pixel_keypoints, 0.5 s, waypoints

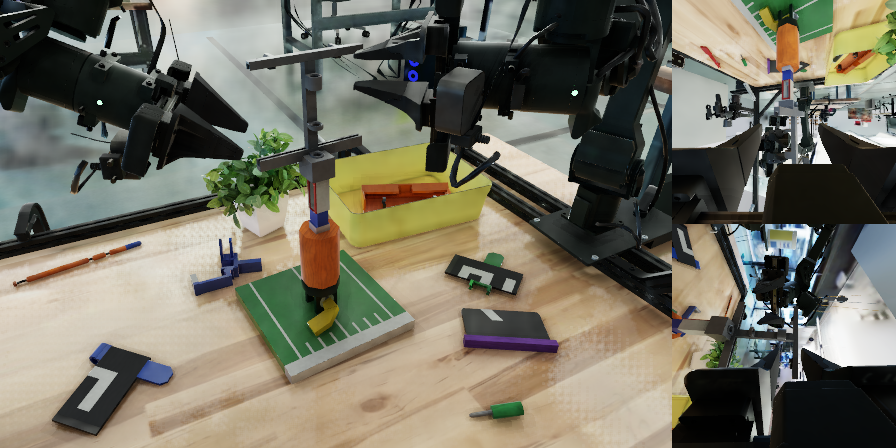R 28 -147 471, -96 -12 25, -5 -80 -60, 23. L -102 -89 504, 91 30 28, -8 -54 84, 63. Camera 452, 0 -83 -55

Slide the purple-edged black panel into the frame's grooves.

R683374514562461506553425466 L279303500404346503396396496
